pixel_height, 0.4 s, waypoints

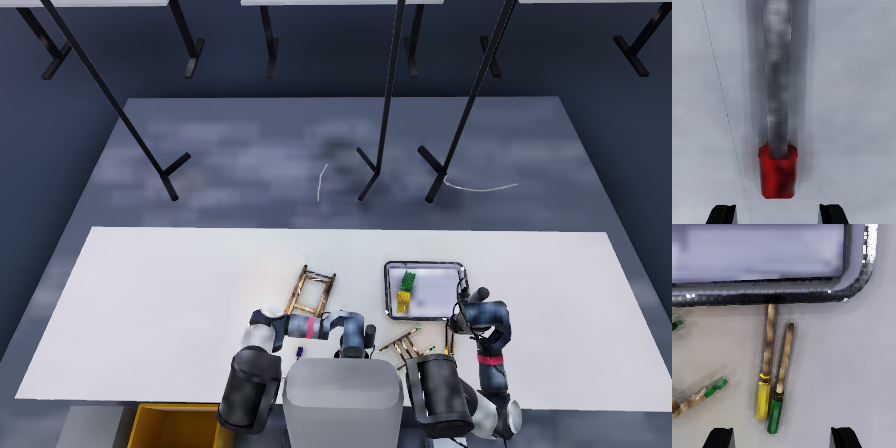R 427 1236 333, 5 99 10, 100 -4 -5, 45. L 40 1359 222, -1 97 -26, 100 0 -4, 37. Camera 1400, -1 85 53, 100 1 0

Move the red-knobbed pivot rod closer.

L351369016500500500501
